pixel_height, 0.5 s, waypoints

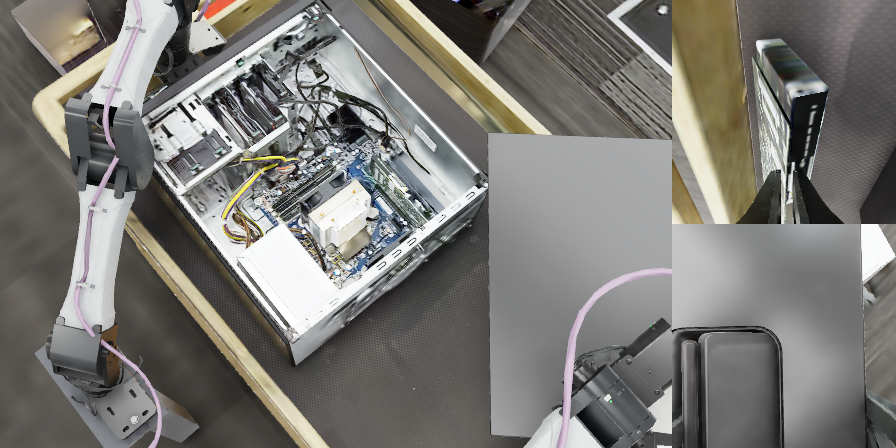R 366 957 108, 49 87 2, -6 5 -100, 75. L -284 1124 680, -23 97 2, 65 17 -74, 5. Camera 1202, 0 94 35, 100 0 0

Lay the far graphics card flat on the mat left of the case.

R637410246501500498460 L177094043489501492506
